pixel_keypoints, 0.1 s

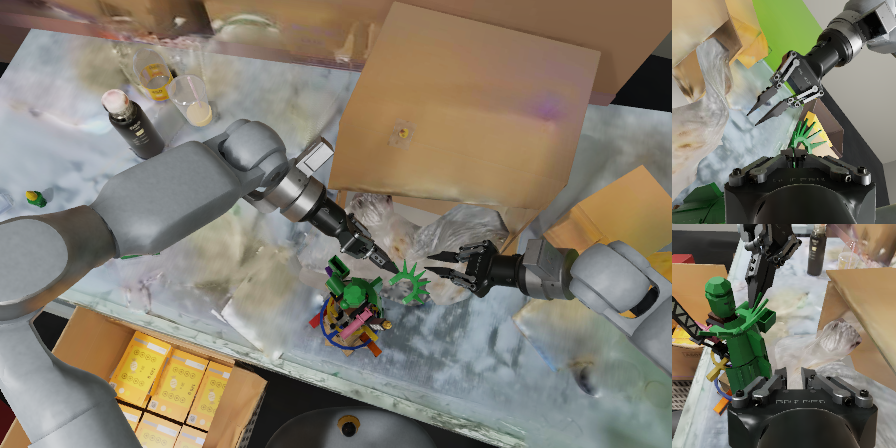R 166 69 927, -71 -3 70, 33 -90 29, 17. L 95 73 865, 75 58 32, 9 39 -92, 3. Camera 1158, 0 -34 -94

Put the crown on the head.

R656568500591575499597542501 L492490503546555513543549508
